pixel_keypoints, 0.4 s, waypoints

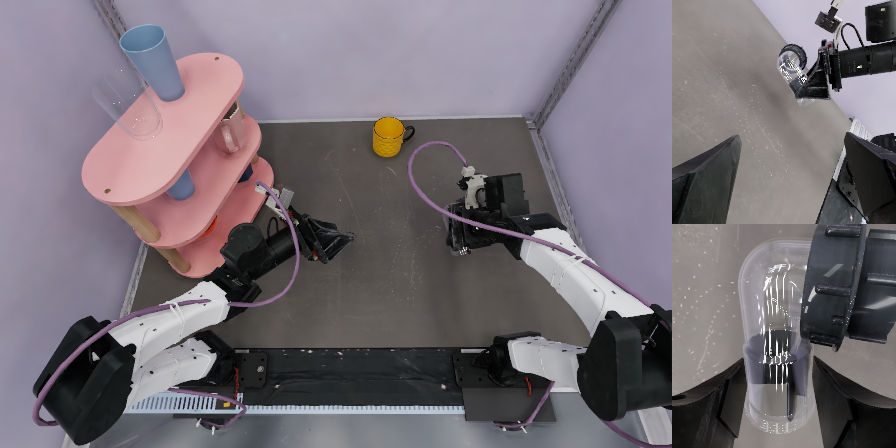R 292 32 846, -19 -5 98, 97 -16 18, 51. L 4 13 737, 82 -51 27, 42 21 -88, 83. Camera 854, -4 -49 -87

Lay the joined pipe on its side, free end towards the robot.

R664518519636533523649531509 L453556500514519496491502503
